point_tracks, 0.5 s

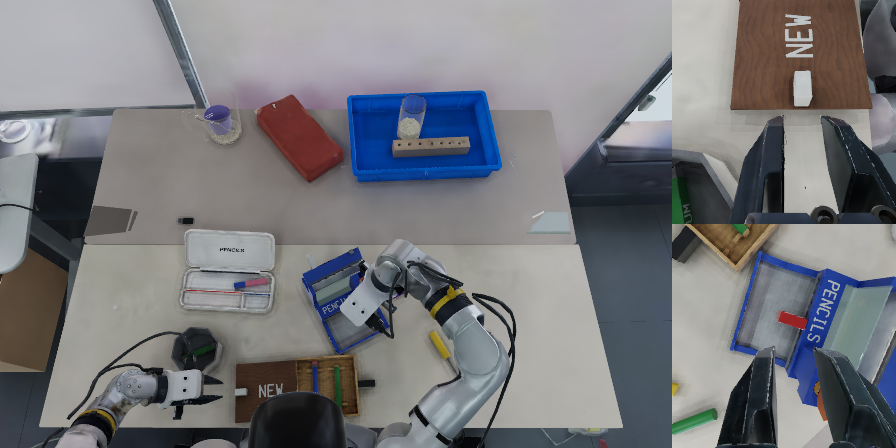R 54 149 892, -29 52 80, -73 -66 17, 20. L -230 326 920, 76 22 61, 6 91 -41, 20. Camera 1039, 0 -42 -91
0: (388.6, 275.0, 0.796)
1: (372.6, 309.8, 0.889)
2: (357.0, 295.2, 0.896)
10: (157.5, 390.1, 0.847)
11: (218.0, 401.6, 0.912)
12: (218.8, 380.0, 0.928)

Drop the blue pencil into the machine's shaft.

0: (333.6, 330.7, 0.836)
1: (338.2, 362.5, 0.925)
2: (317.9, 359.7, 0.925)
10: (157.5, 390.2, 0.847)
11: (218.0, 401.6, 0.912)
12: (218.8, 380.0, 0.928)
